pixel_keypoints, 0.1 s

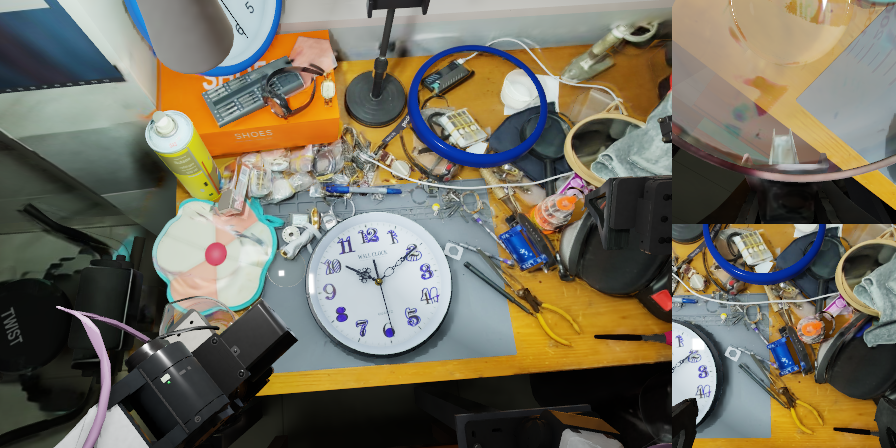R 318 -26 475, -4 -22 97, 100 -6 3, 90. L -129 206 599, 0 28 96, 70 -69 20, 21. Camera 760, 0 -28 -96

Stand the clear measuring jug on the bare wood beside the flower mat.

L373771495403748493392766499
